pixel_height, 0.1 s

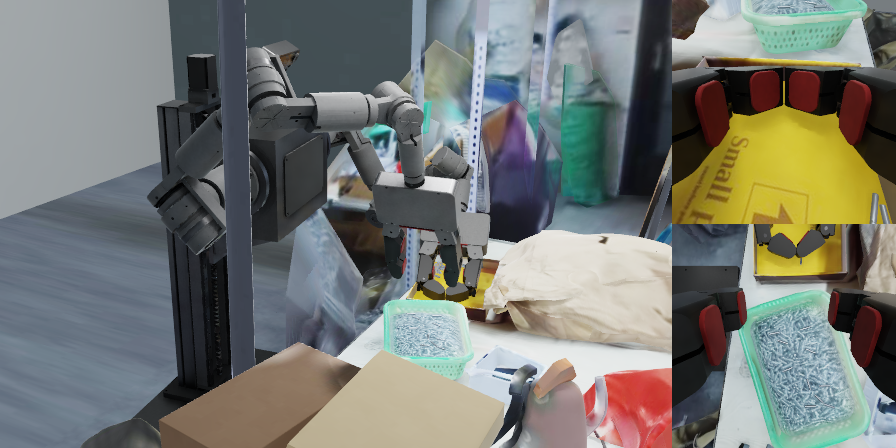R 206 733 1678, 16 89 42, 93 0 -36, 106. L 271 860 1790, -21 49 -85, -96 4 27, 1. Base. Head 0 30. Camera 884, 0 34 94, 100 0 0

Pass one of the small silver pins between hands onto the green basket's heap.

R425273151500500500500 L444303024500500501499 B500500500
